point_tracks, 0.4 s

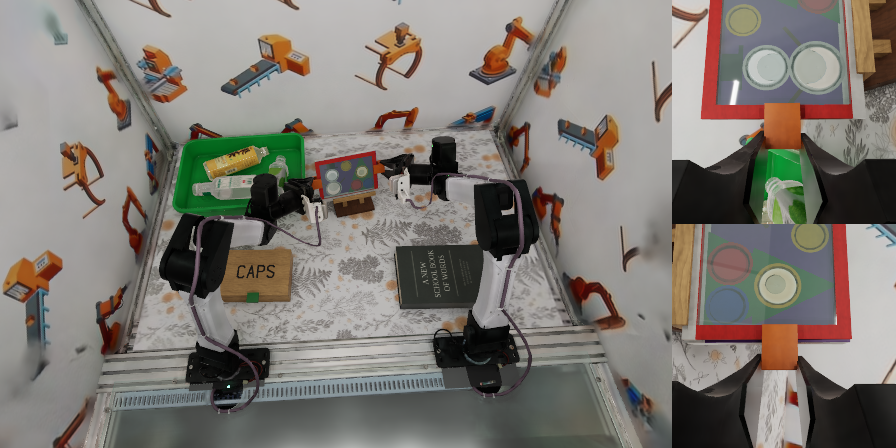R 138 -164 1068, -92 -10 37, -12 -85 -52, 25. L -70 -112 1050, 74 -42 52, 13 86 50, 25. Camera 950, -2 -52 -85
0: (425.1, 169.5, 1.024)
1: (383.8, 174.7, 1.080)
2: (383.0, 160.4, 1.057)
10: (277.0, 200.9, 0.987)
11: (313.0, 192.0, 1.061)
12: (310.4, 177.5, 1.038)

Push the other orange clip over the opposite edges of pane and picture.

0: (420.7, 172.1, 1.025)
1: (379.1, 174.7, 1.072)
2: (378.6, 168.4, 1.062)
10: (281.8, 198.1, 0.987)
11: (318.4, 186.1, 1.049)
12: (317.4, 179.7, 1.039)
